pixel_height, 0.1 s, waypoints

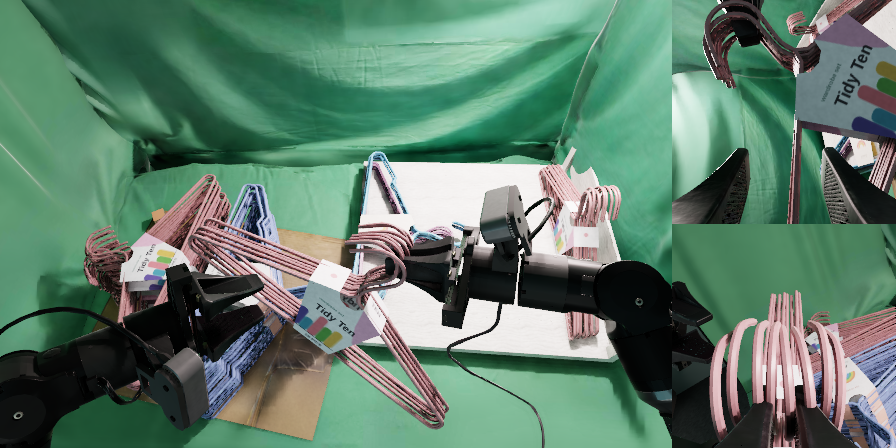R 37 443 231, -95 18 27, 32 43 84, 9. L -129 441 188, 80 34 49, -16 92 -37, 40. Camera 910, -7 84 54, 100 8 0

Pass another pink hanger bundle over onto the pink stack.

R402263486501500506491 L255301458497500504501
